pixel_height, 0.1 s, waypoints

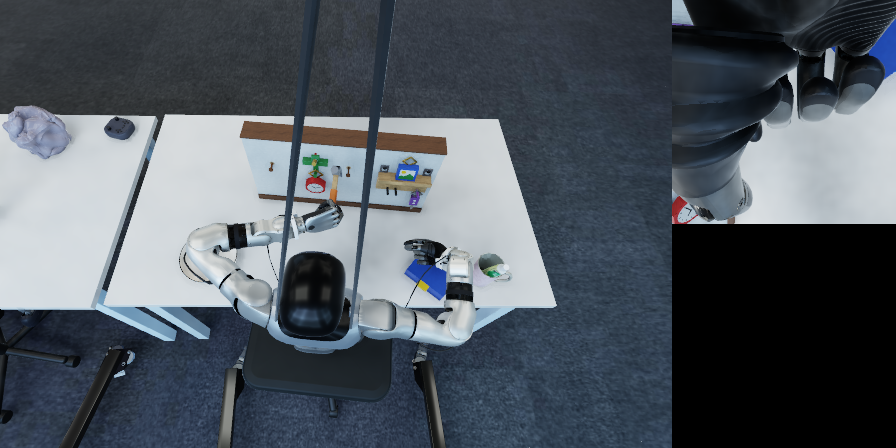R 223 895 423, -91 -12 40, 18 77 62, 37, tips -39 69 131, -37 119 130, -32 75 77, -47 78 73, -57 81 60. L 5 803 499, 26 49 83, 97 -14 -22, 18, tips 15 81 129, 12 112 129, 14 81 76, 29 84 75, 42 84 66. Camera 1057, 2 88 48, 100 -2 0

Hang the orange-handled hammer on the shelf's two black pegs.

R388237160502500500502t500500500i500499500l500500500 L333216197511527510482t500499500i500500500
